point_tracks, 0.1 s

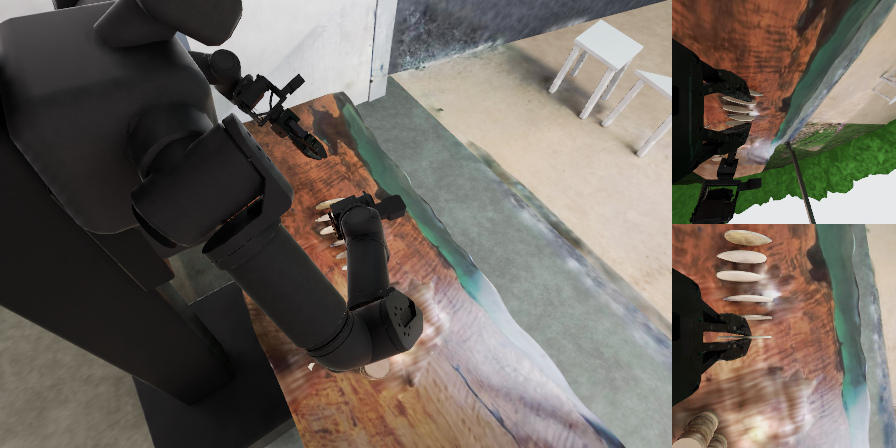R 72 96 1043, 16 50 85, 36 77 -53, 4. L -40 -189 1093, 72 62 32, 36 6 -93, 43. Camera 960, 0 -56 -83
0: (357.4, 238.5, 0.941)
1: (360.5, 255.6, 1.049)
2: (364.0, 262.8, 1.036)
10: (290.4, 128.8, 1.056)
11: (325.6, 157.0, 1.064)
12: (318.4, 159.3, 1.123)

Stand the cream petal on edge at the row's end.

0: (357.1, 240.3, 0.947)
1: (360.5, 257.9, 1.054)
2: (363.3, 263.8, 1.043)
10: (290.3, 128.9, 1.055)
11: (325.5, 157.0, 1.064)
12: (318.4, 159.3, 1.123)
